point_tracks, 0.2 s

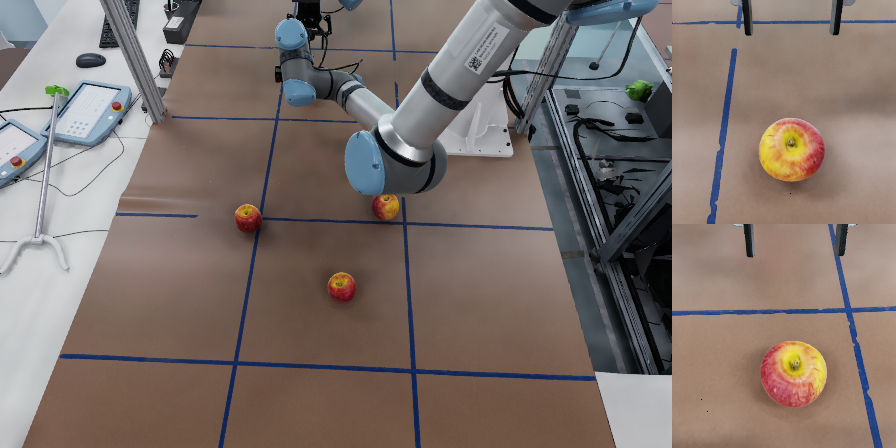R -90 -583 1495, -3 91 42, -100 -4 3, 88. L -102 -427 1381, 3 9 100, 100 4 -3, 88. Camera 1006, 0 -58 -82
0: (308.9, 9.0, 1.445)
1: (325.0, 49.4, 1.493)
2: (292.8, 48.4, 1.496)
10: (298.7, 68.3, 1.262)
11: (320.4, 85.6, 1.380)
12: (285.6, 84.6, 1.383)

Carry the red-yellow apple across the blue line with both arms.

done
